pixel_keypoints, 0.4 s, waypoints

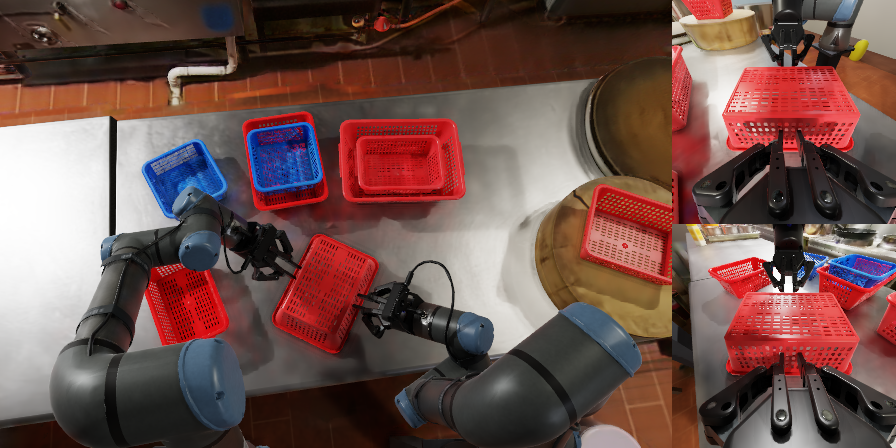R 58 185 1195, -73 -10 68, 41 -86 31, 22. L -104 113 1217, 68 51 52, -42 86 -30, 22. Camera 1255, 4 -34 -94

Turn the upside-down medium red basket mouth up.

R563636504519630505525610503 L421536504454583504460564503
